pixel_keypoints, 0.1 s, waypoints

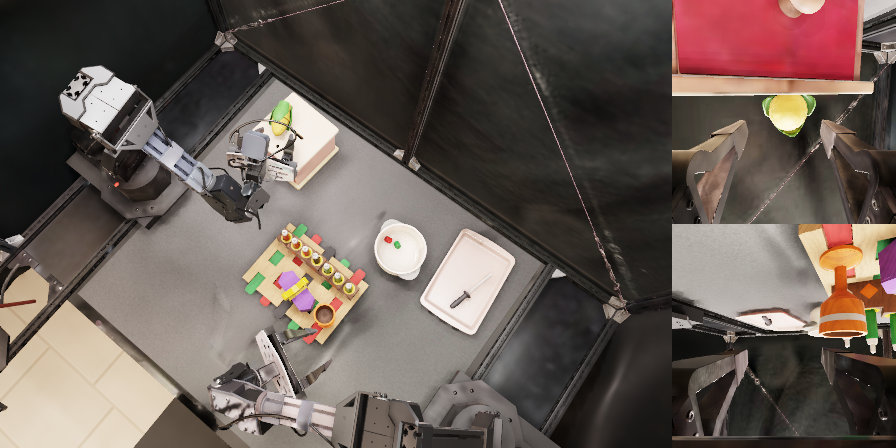R -31 247 956, 77 -23 59, -47 -84 28, 59. L -134 -199 1069, 26 -82 52, -97 -25 9, 62. Camera 1107, -1 -29 -96

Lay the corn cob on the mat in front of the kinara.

R434722501495713499475655501 L421427503421360503459374502
